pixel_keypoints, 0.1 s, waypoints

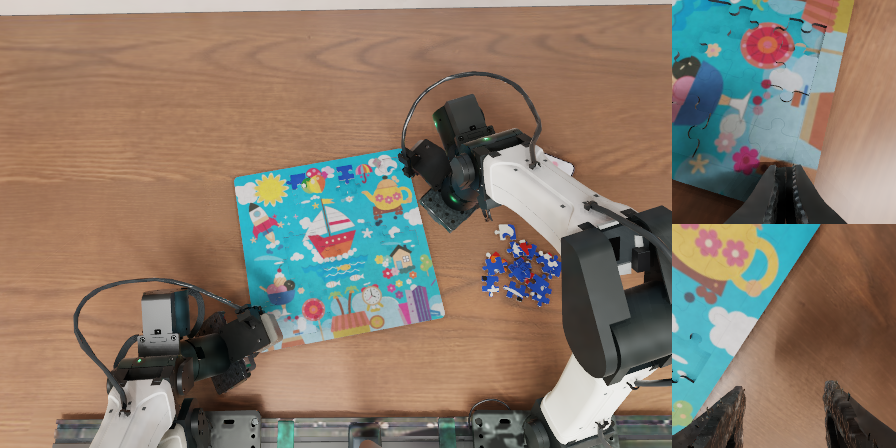R 174 -30 898, -6 20 98, 71 -68 18, 42. L -114 180 860, 61 -2 80, 44 85 -31, 0. Camera 890, -2 -33 -95

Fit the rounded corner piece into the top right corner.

R665461479623495487661468480 L364707505426692508421675508
